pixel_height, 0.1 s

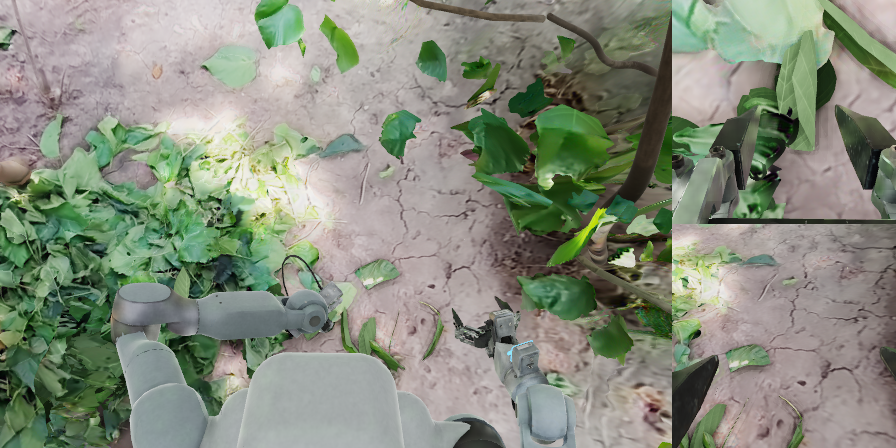R 321 1164 257, -21 57 79, 97 0 26, 101. L -27 1473 284, 8 99 15, 68 5 -73, 49. Camera 1561, 1 93 36, 100 -1 0

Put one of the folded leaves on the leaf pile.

L320319069499500501501
